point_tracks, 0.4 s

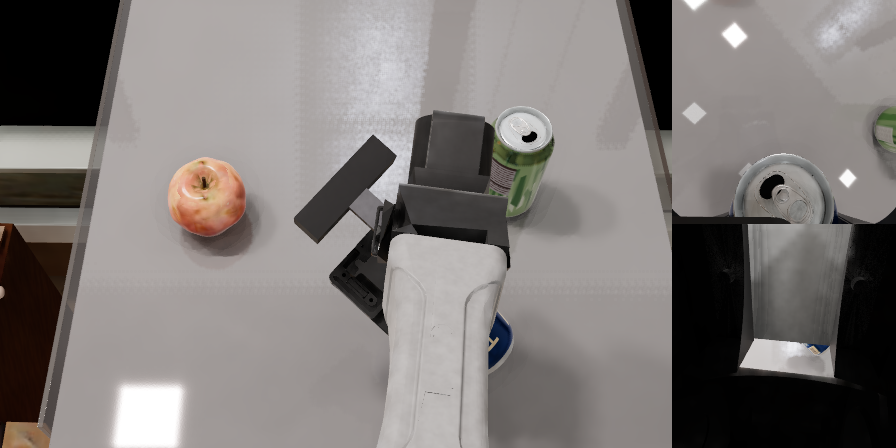R 98 78 740, -4 16 99, 68 -72 15, 63. Camera 756, 0 -50 -86
0: (471.7, 300.8, 0.622)
1: (414.4, 344.8, 0.734)
2: (475.3, 276.5, 0.746)

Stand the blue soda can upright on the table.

0: (493.0, 321.8, 0.602)
1: (408.8, 304.6, 0.717)
2: (483.9, 257.8, 0.720)
